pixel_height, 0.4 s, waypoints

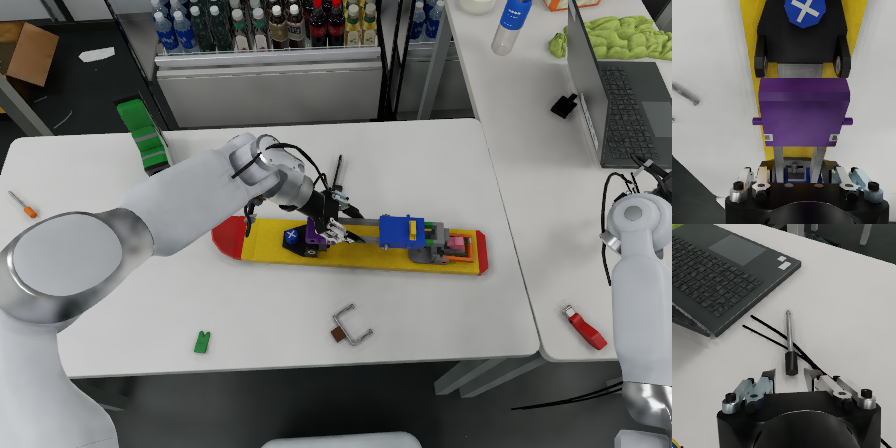R 641 839 476, 50 73 46, 64 4 -77, 32. L 52 811 414, 71 70 -5, 5 1 100, 48. Camera 896, 0 88 47, 100 0 0

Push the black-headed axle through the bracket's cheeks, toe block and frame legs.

R634211053496500499499 L362230084500500500486
